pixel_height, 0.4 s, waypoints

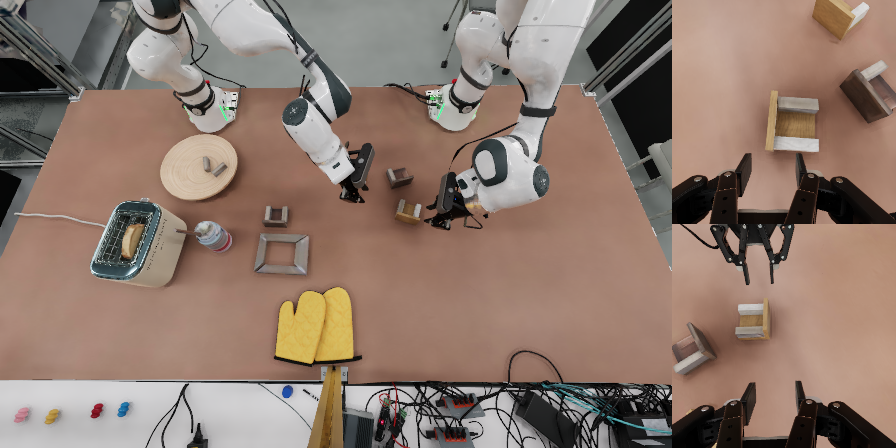R 76 757 384, 49 86 -16, -32 0 -95, 44. L 308 838 347, -42 90 15, 27 -4 96, 48. Camera 931, -1 94 35, 100 1 0

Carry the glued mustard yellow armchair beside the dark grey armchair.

R383196153498501495499 L427216096499506508501
